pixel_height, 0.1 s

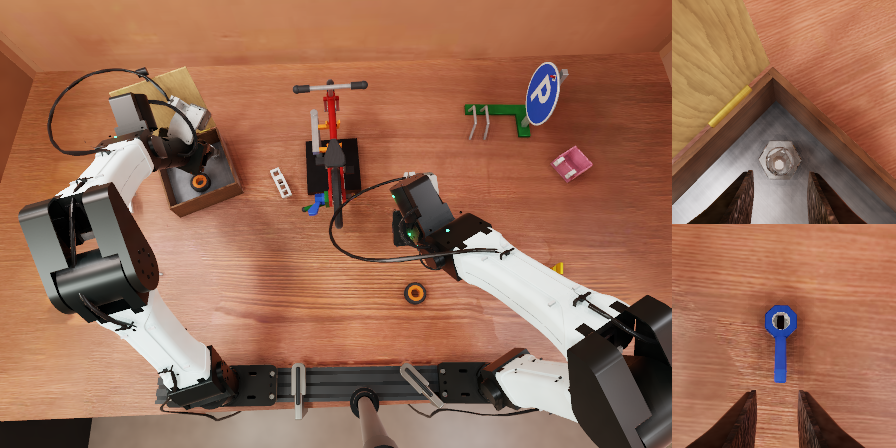R 138 722 251, -2 88 48, 100 -1 6, 22. L -304 728 417, 24 82 52, 91 0 -42, 29. Camera 786, -2 95 32, 100 2 0

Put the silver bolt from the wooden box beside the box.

R412219064500500500501 L208148045500499500499
